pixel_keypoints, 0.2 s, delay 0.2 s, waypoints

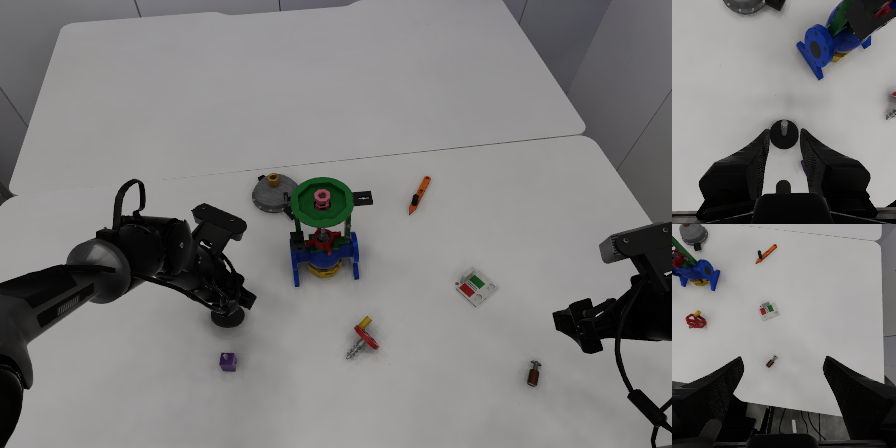R 319 101 567, -15 15 98, 96 -22 18, 99. L -165 100 695, 13 37 92, 89 36 -27, 36. Camera 688, 0 -60 -80

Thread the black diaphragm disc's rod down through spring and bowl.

R849630500719645497805605501 L356572505405620502372596504
